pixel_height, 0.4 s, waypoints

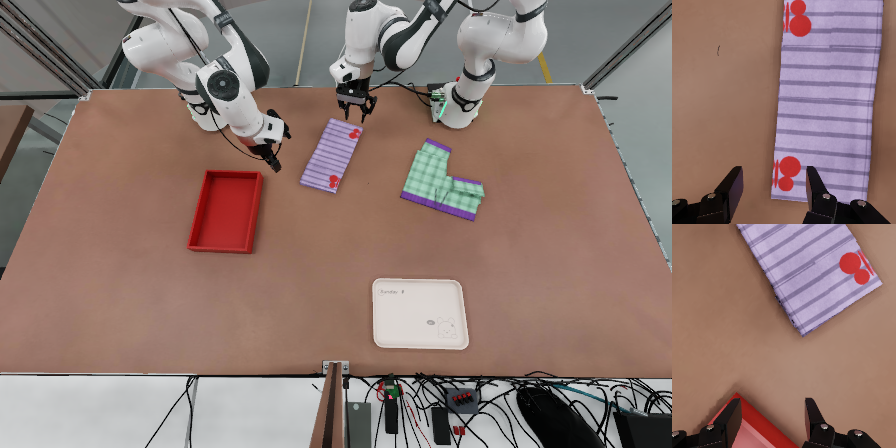R -230 770 495, 5 100 7, 63 2 -78, 57. L 59 776 691, -1 99 -13, -96 3 29, 55. Camera 939, -1 94 33, 100 2 0

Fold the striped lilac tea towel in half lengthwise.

R298164107503450495494 L331115105502505503493
